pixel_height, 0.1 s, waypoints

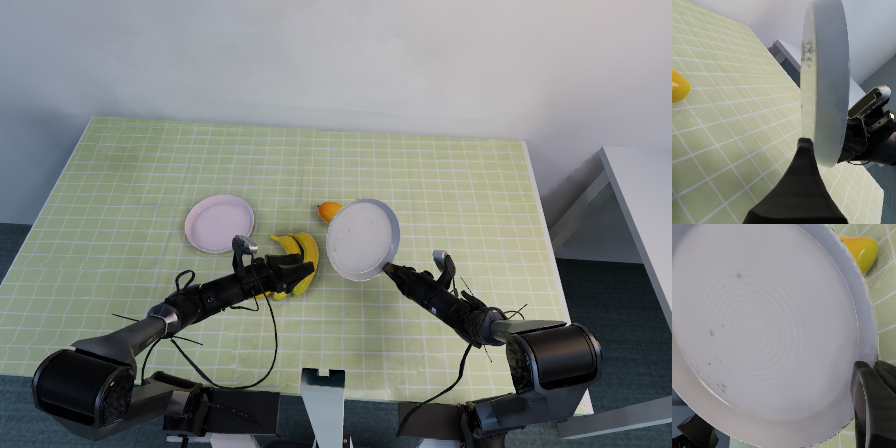R 135 825 403, -65 32 69, 42 91 -3, 3. L -58 744 374, 88 14 46, 43 -65 -62, 58. Camera 952, 1 85 53, 100 -2 0

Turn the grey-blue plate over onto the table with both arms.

R389265135503500501497 L302262210500501499499
